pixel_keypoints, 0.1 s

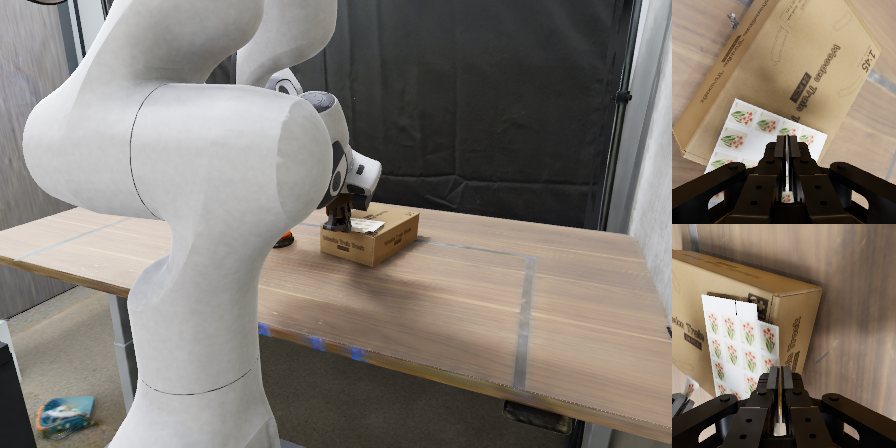R 19 2 983, 17 57 80, -35 80 -49, 2. L 21 -64 1053, 53 80 29, 85 -50 -18, 2. Camera 427, 0 -94 -34

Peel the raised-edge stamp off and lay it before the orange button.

R501446501512496500509504503 L479385496512452496505457495
